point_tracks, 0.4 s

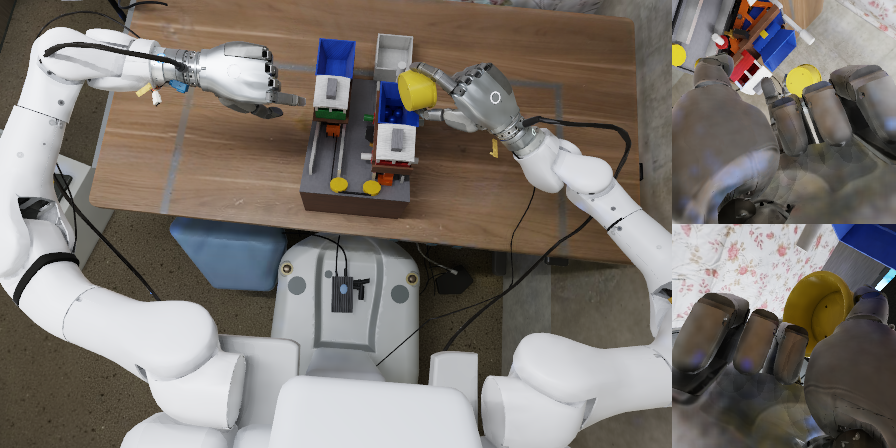R 154 -249 751, -70 -44 56, 18 65 74, 68, tips -71 -123 238, -69 -207 238, -29 -143 139, -8 -144 134, 11 -149 126. L -86 -214 738, 47 -11 87, 85 -21 -49, 36, tips -66 144 221, -65 190 222, -33 153 124, -12 156 120, 8 161 112. Camera 1037, 0 -20 -98
0: (478.8, 106.5, 0.683)
1: (419.3, 65.8, 0.719)
2: (420.9, 108.9, 0.783)
3: (-0.071, -0.123, 0.238)
4: (-0.069, -0.207, 0.238)
5: (-0.029, -0.143, 0.139)
6: (-0.008, -0.144, 0.134)
7: (0.011, -0.149, 0.126)
10: (243.8, 94.1, 0.633)
11: (300.9, 99.6, 0.725)
12: (276.3, 110.3, 0.752)
13: (-0.066, 0.144, 0.221)
14: (-0.065, 0.190, 0.222)
15: (-0.033, 0.153, 0.124)
16: (-0.012, 0.156, 0.120)
17: (0.008, 0.161, 0.112)

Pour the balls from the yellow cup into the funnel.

0: (487.8, 104.2, 0.673)
1: (433.0, 76.9, 0.741)
2: (436.5, 97.9, 0.771)
3: (-0.071, -0.122, 0.238)
4: (-0.069, -0.208, 0.238)
10: (243.8, 94.0, 0.633)
11: (301.4, 99.3, 0.724)
12: (275.8, 110.5, 0.752)
14: (-0.065, 0.189, 0.222)
